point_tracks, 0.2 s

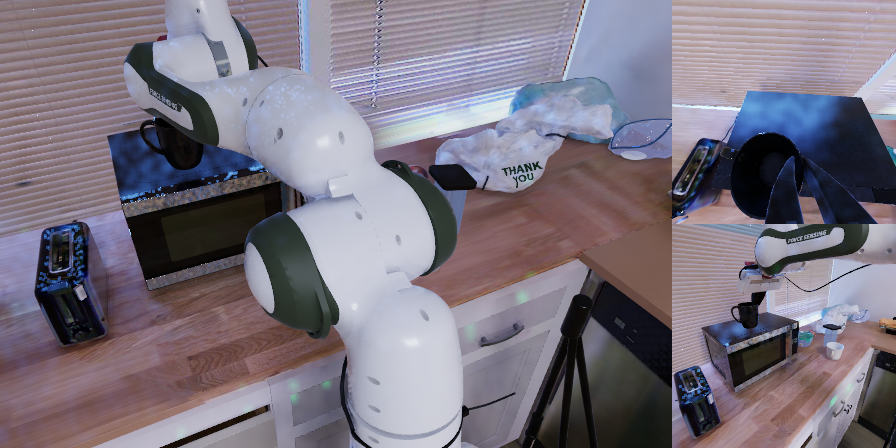R -270 -203 1017, -23 39 89, 89 -29 36, 8. Camera 848, 0 -78 -62
0: (196.7, 80.3, 0.910)
1: (189.9, 121.2, 1.012)
2: (204.2, 118.0, 1.022)

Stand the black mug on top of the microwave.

0: (184.9, 76.1, 0.932)
1: (181.7, 116.7, 1.035)
2: (192.4, 114.6, 1.042)
